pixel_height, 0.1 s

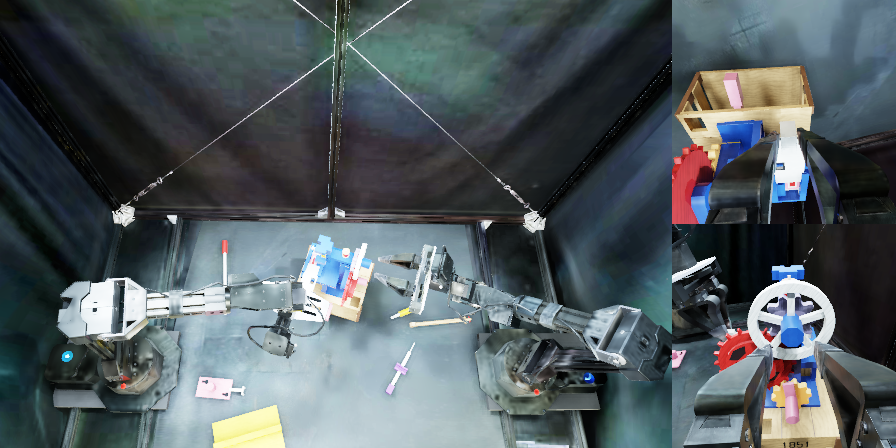R 131 979 392, -96 -1 28, 28 0 96, 31. L -47 1048 337, 7 97 24, -95 -1 30, 13. Camera 1231, 3 89 45, 100 -3 0

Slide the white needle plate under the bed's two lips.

R381268252500500500501 L298307183501501501511
